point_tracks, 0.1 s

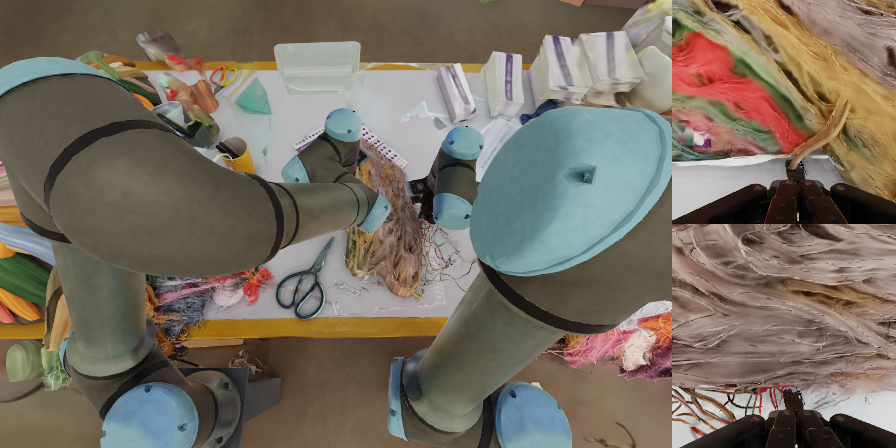R 250 -26 882, 0 42 91, -14 -90 41, 0. L 12 -69 904, 0 43 90, 67 67 -32, 0. Camera 813, 0 -42 -91
0: (436.0, 193.6, 0.773)
1: (424.4, 218.1, 0.878)
2: (422.5, 211.9, 0.886)
10: (340.8, 177.4, 0.796)
11: (342.5, 202.7, 0.901)
12: (337.9, 198.3, 0.908)

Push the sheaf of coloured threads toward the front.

0: (437.4, 198.9, 0.767)
1: (425.2, 223.0, 0.872)
2: (424.4, 216.6, 0.880)
10: (345.8, 170.3, 0.807)
11: (346.4, 196.5, 0.911)
12: (342.6, 191.5, 0.919)
